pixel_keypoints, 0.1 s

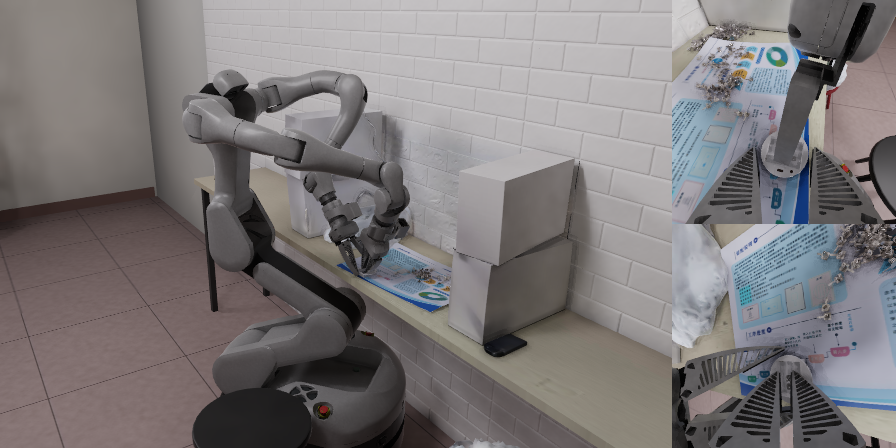R 98 141 1905, -18 64 75, 43 74 -52, 13. L 92 141 1914, 46 87 -17, -70 24 -67, 72. Camera 811, 0 -94 -34

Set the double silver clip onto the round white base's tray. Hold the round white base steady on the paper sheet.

R540526494528553496534568493 L511516500517571497539557502
